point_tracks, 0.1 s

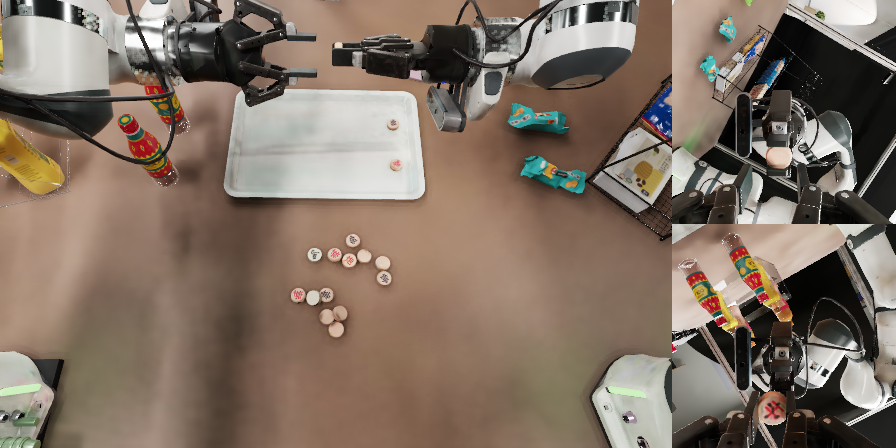R 9 -233 534, -100 -1 0, 0 60 -80, 24. L -38 -229 529, 100 1 2, 2 -80 -60, 41. Camera 700, 2 -41 -91
0: (429.8, 54.4, 0.534)
1: (342.1, 49.9, 0.551)
2: (342.5, 58.0, 0.516)
10: (219.1, 53.5, 0.526)
11: (307.6, 30.5, 0.511)
12: (308.5, 78.5, 0.548)

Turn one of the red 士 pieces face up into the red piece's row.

0: (453.5, 50.8, 0.528)
1: (364.5, 57.0, 0.542)
2: (365.5, 63.2, 0.528)
10: (197.5, 58.9, 0.521)
11: (289.4, 51.3, 0.516)
12: (285.2, 95.7, 0.556)
